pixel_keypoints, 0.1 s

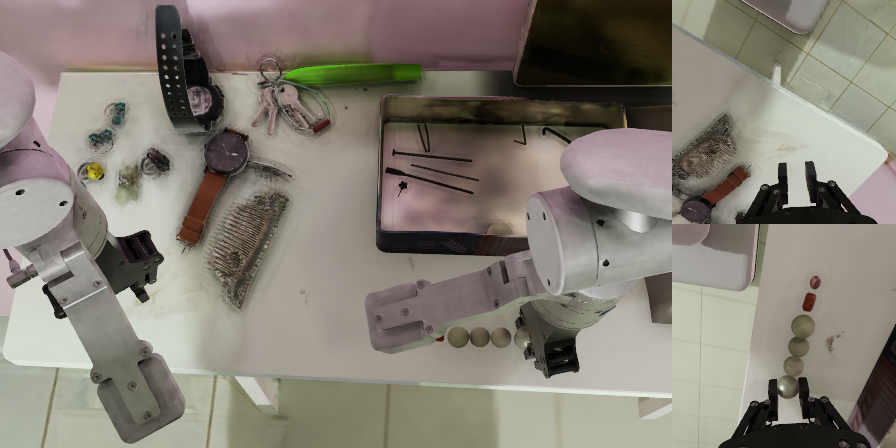R 168 96 697, 4 36 93, -20 -91 36, 19. L -174 59 669, 4 37 93, -85 50 -16, 17. Camera 708, -4 -37 -93

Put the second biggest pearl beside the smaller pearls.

R725609500703713496685622504 L240530500271622501308592499
